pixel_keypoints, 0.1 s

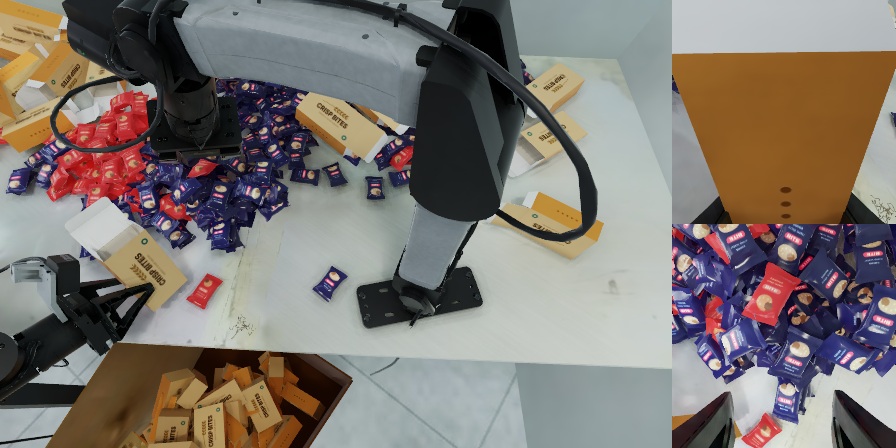R -189 -100 513, -24 24 94, 95 -14 28, 50. L -296 93 537, 59 -48 65, 79 20 -58, 40. Camera 599, 0 -43 -90

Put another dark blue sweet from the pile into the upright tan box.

R374309541365392539416392520 L213677500311602503294585498
